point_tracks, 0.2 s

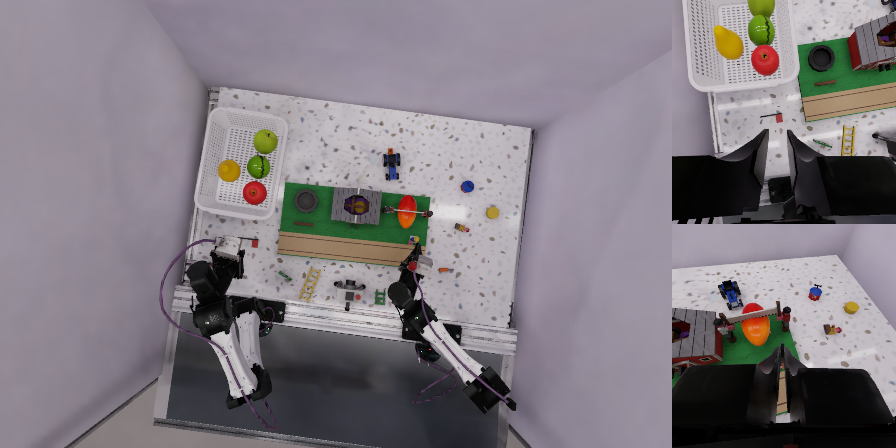R 253 72 1270, 35 -90 26, 94 34 -6, 3. L -283 77 1190, 20 -71 68, 97 25 -1, 25. Camera 1429, -1 -4 -100
0: (406.2, 283.8, 1.239)
1: (414.5, 246.0, 1.271)
2: (421.7, 248.7, 1.269)
10: (222.0, 284.2, 1.109)
11: (245.5, 252.6, 1.190)
12: (230.5, 248.6, 1.191)

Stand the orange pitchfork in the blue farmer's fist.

0: (405.2, 283.0, 1.232)
1: (414.3, 244.9, 1.260)
2: (420.4, 247.3, 1.260)
10: (222.0, 284.1, 1.109)
11: (245.5, 252.6, 1.190)
12: (230.5, 248.6, 1.191)
